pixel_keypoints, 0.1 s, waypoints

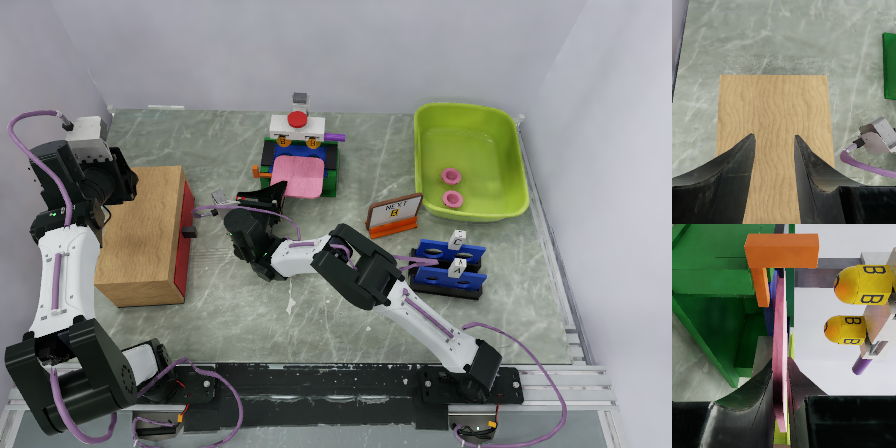R -129 -89 1059, 13 -83 55, 4 -55 -83, 6. L -414 -91 882, -1 -53 85, 100 -7 -3, 31. Camera 946, 4 -51 -86

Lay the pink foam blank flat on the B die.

R436496513447437509446429514 L265476500303430500280432500
